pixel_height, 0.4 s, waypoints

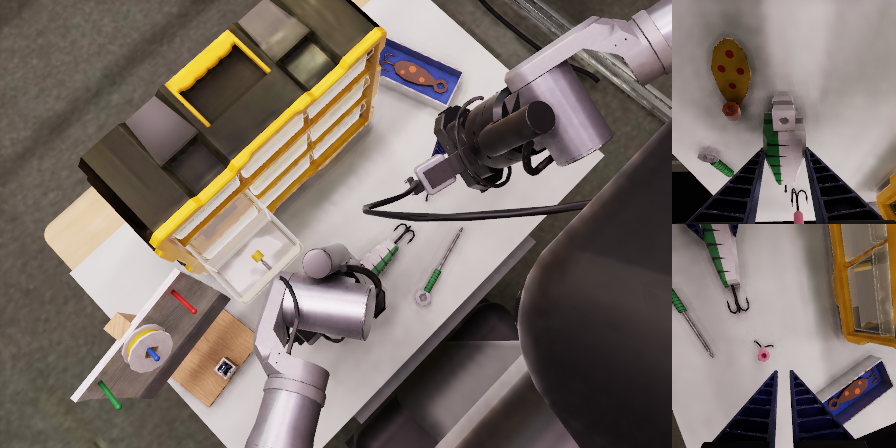R 156 888 272, -34 94 1, -55 -20 81, 14. L 46 982 113, 20 96 21, -71 -1 71, 41. Camera 1016, 0 98 19, 100 0 0

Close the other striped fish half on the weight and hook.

R438162128500500500501 L364273027500500500459
